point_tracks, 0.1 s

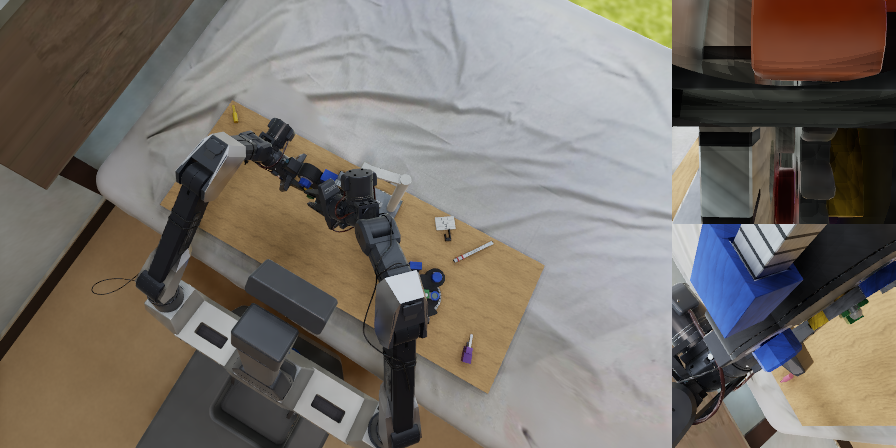R -60 -65 960, -67 -28 68, 20 82 53, 29. L -65 -108 1128, 77 50 39, -45 87 -21, 36. Camera 1229, 0 -23 -97
0: (345.1, 210.0, 0.878)
1: (309.0, 188.9, 0.947)
2: (313.7, 206.1, 0.973)
10: (279.2, 163.3, 1.081)
11: (309.1, 194.9, 1.122)
12: (318.1, 178.6, 1.134)

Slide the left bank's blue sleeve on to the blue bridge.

0: (345.1, 209.9, 0.877)
1: (309.0, 188.9, 0.947)
2: (313.7, 205.9, 0.972)
10: (277.9, 162.3, 1.077)
11: (310.9, 188.5, 1.123)
12: (314.0, 182.6, 1.128)
